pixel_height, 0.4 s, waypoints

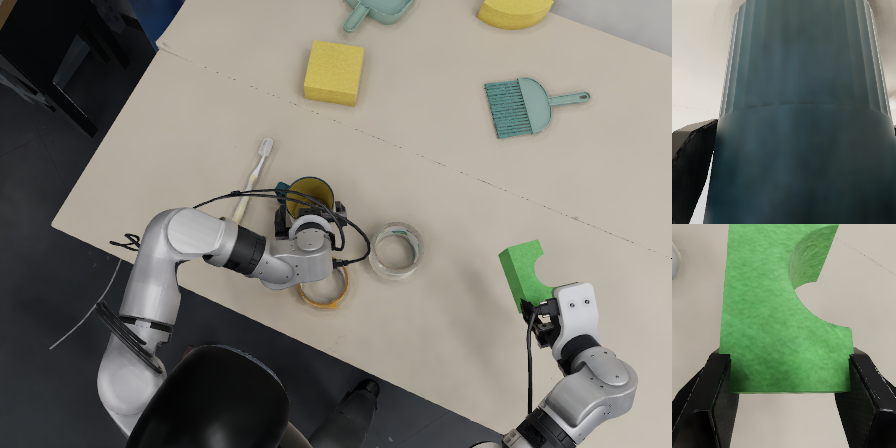R 304 800 109, -18 67 72, 97 1 24, 41. L -45 869 272, -5 74 68, -100 -1 -7, 84. Camera 928, 0 96 27, 100 0 0

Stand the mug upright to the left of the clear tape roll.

R537298129500500500459 L295238071481521503501
